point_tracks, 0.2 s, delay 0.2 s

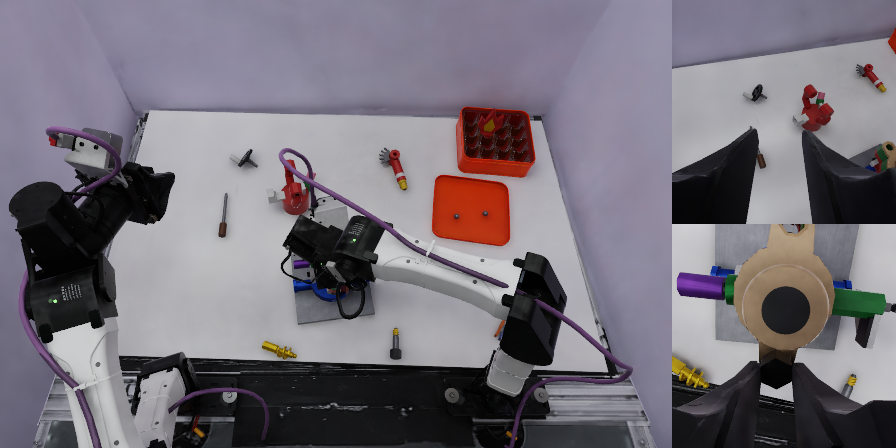R -4 97 880, -11 2 99, 97 -20 12, 21. L -275 -76 700, 30 -75 59, 95 21 -22, 32. Camera 965, 0 -51 -86
0: (341.7, 280.4, 0.761)
1: (323.6, 276.5, 0.878)
2: (344.3, 272.1, 0.882)
10: (111.5, 234.2, 0.630)
11: (171.8, 177.4, 0.695)
12: (142.6, 171.3, 0.706)

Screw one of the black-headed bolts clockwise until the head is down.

0: (334.1, 280.1, 0.762)
1: (328.2, 272.9, 0.883)
2: (346.0, 274.6, 0.881)
10: (111.3, 234.1, 0.630)
11: (171.4, 177.2, 0.695)
12: (142.8, 171.3, 0.706)
